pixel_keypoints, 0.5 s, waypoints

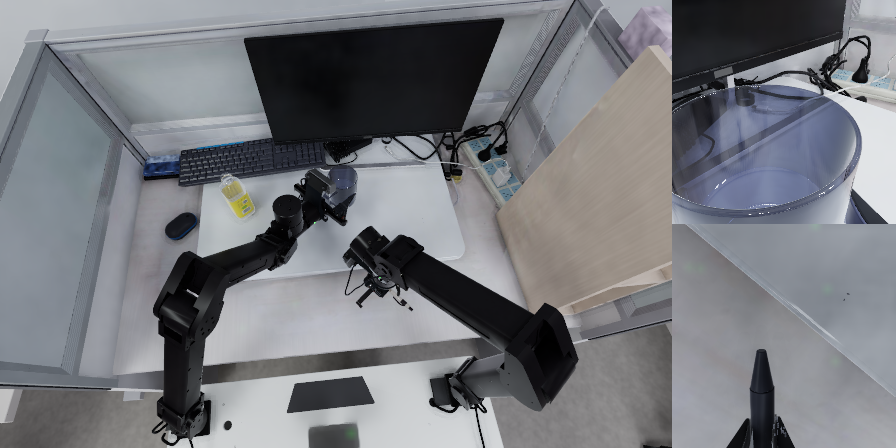R 110 140 823, 2 33 95, 70 -68 22, 10. L 12 -92 873, 67 -60 43, 74 59 -34, 74. Camera 881, -2 -45 -89

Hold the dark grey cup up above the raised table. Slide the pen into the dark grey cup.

R557567465543583473548574471 L472486491516457493494431488
